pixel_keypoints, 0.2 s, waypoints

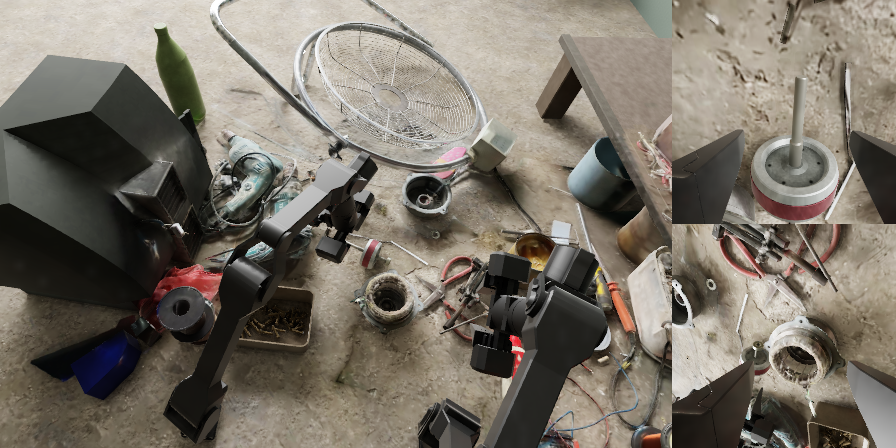R 247 147 697, -15 11 98, -24 96 -15, 54. L 34 36 961, 15 52 84, 45 -79 41, 62. Camera 898, 3 -54 -84

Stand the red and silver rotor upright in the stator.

R682638500645597500637656501 L509486511522507508509543512
